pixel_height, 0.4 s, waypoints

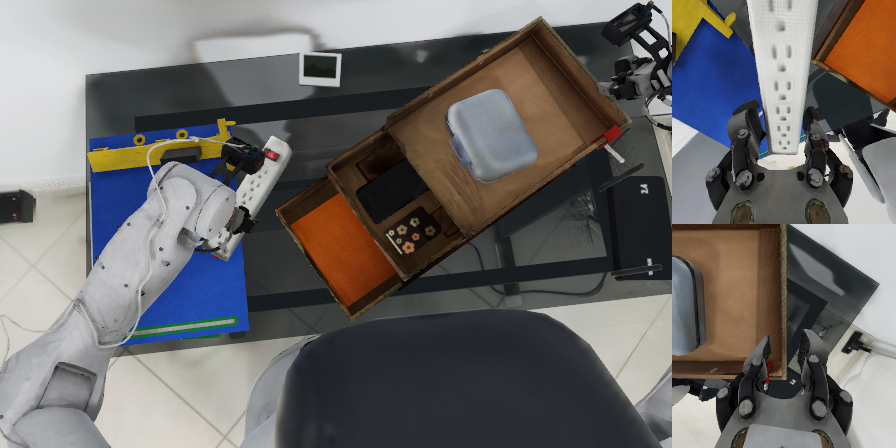R 492 865 443, -27 88 39, 82 0 57, 39. L -184 934 208, 5 99 13, 89 1 -46, 56. Camera 1056, 0 98 20, 100 0 0

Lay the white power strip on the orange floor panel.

R611081191500500500502 L260279113497545502459
